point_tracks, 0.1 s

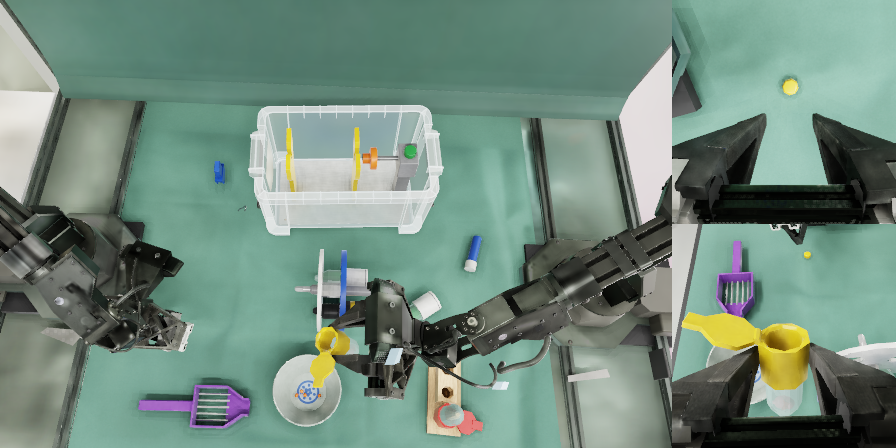R -1 167 718, -83 18 52, 5 -92 40, 36. L -297 165 862, 5 15 99, 96 28 -9, 34. Camera 924, 1 -40 -92
0: (412.2, 336.4, 0.655)
1: (334.0, 361.8, 0.707)
2: (336.1, 321.9, 0.729)
10: (130.0, 323.8, 0.744)
11: (176.3, 325.8, 0.860)
12: (147.1, 316.4, 0.865)

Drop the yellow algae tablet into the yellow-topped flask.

0: (412.3, 336.4, 0.655)
1: (334.7, 348.6, 0.714)
2: (335.4, 334.4, 0.722)
10: (130.6, 323.5, 0.746)
11: (177.1, 325.6, 0.862)
12: (147.6, 316.2, 0.867)
